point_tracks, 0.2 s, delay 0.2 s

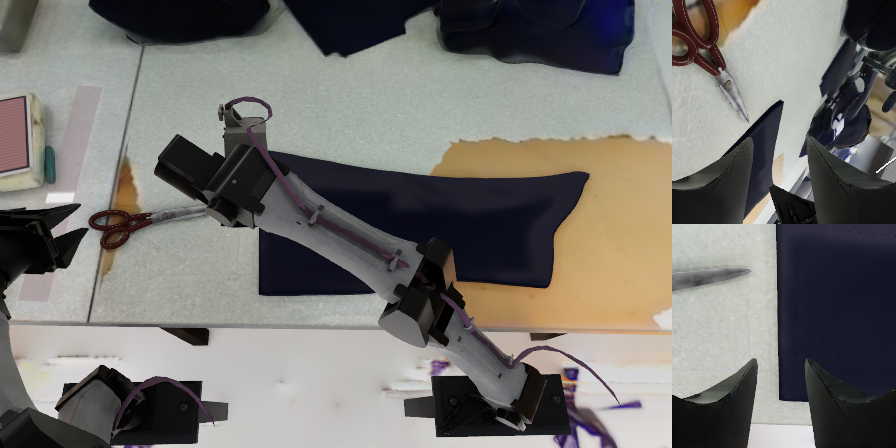R -135 -24 774, -5 -17 98, 100 -3 4, 36. L -408 -5 733, 8 -52 85, -1 -85 -52, 40. Camera 852, 4 -37 -93
0: (242.8, 221.5, 0.656)
1: (236.1, 209.9, 0.773)
2: (270.7, 209.0, 0.775)
10: (22.8, 266.7, 0.631)
11: (66.7, 203.5, 0.717)
12: (78.3, 236.8, 0.749)

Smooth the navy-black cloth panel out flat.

done
